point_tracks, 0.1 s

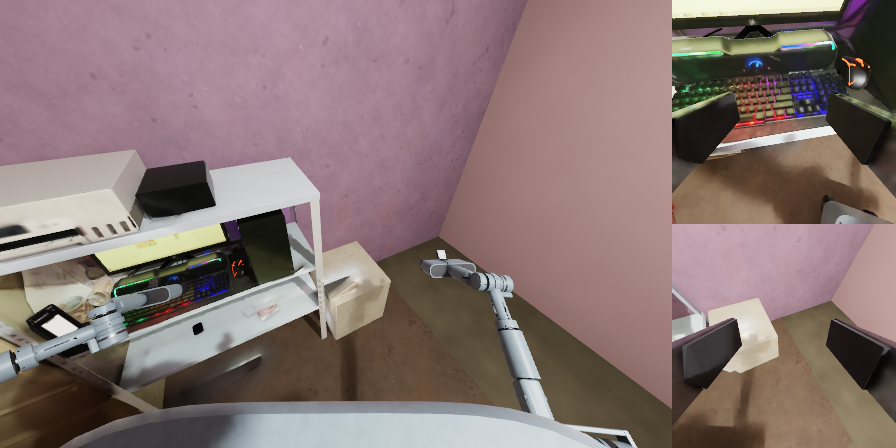R 404 156 929, -1 -3 100, 100 -4 1, 88. L -620 252 818, -21 15 97, 95 -19 23, 88. Base. Camera 846, 0 -79 -61
0: (445.1, 266.9, 0.809)
1: (418.2, 261.0, 0.929)
2: (443.4, 260.1, 0.929)
10: (150.9, 296.7, 0.702)
11: (186.5, 287.4, 0.830)
12: (154.0, 295.0, 0.805)
base: (0.000, 0.000, 0.000)

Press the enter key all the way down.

done
